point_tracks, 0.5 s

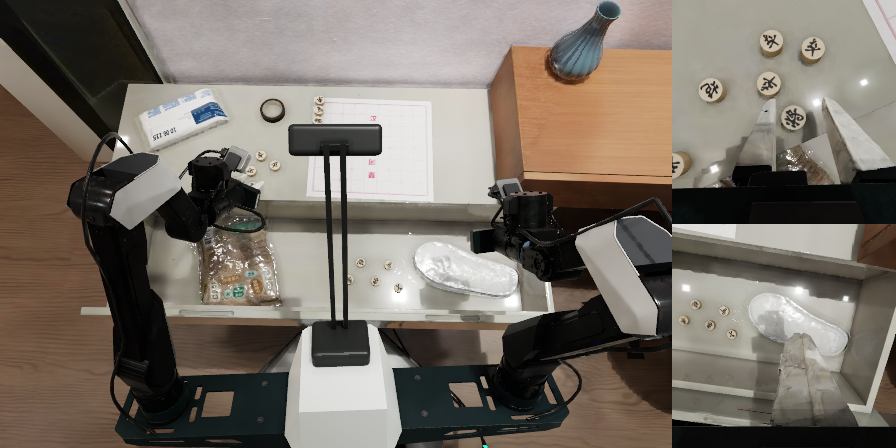R 318 16 897, -5 -17 98, 99 -12 3, 0. L -193 -97 990, 31 -39 87, 91 38 -15, 40. Camera 1230, -1 -32 -95
0: (514.8, 243.6, 0.779)
1: (483.8, 232.0, 0.897)
2: (493.3, 230.9, 0.898)
10: (224.2, 199.6, 0.886)
11: (263.5, 186.5, 0.986)
12: (240.4, 176.8, 0.994)

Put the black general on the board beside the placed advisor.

0: (514.7, 243.5, 0.779)
1: (483.8, 231.9, 0.897)
2: (493.2, 230.7, 0.898)
10: (223.6, 202.5, 0.898)
11: (262.5, 189.2, 0.997)
12: (239.4, 179.5, 1.006)
